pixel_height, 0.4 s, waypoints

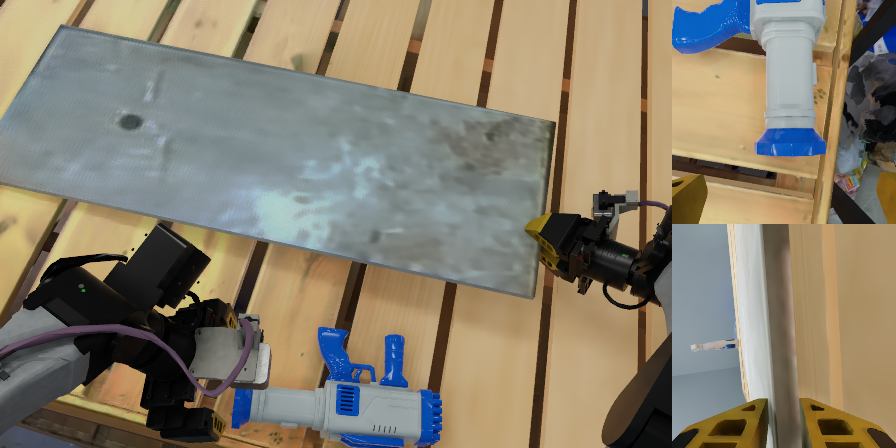R 354 771 427, -75 36 56, 34 93 -14, 16. L -50 750 204, 52 85 -6, -6 -3 -100, 88. Camera 858, 9 87 48, 99 -10 0

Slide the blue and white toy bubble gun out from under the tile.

R525251032497500486495 L218376125501502500501
